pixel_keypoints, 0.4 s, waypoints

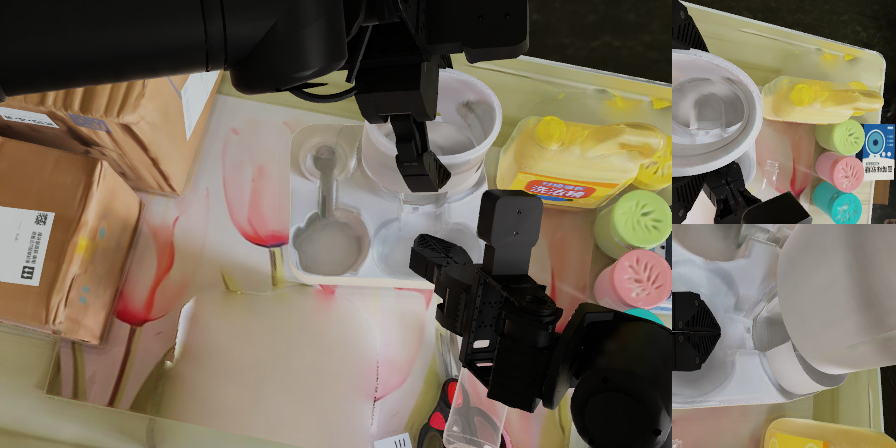R 102 28 953, -28 -31 91, 96 0 29, 0. L 102 -91 813, 35 24 91, -8 97 -23, 90. Camera 958, 0 -23 -97

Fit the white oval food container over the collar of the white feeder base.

R634597502582539502598538502 L586274503611420504620283500
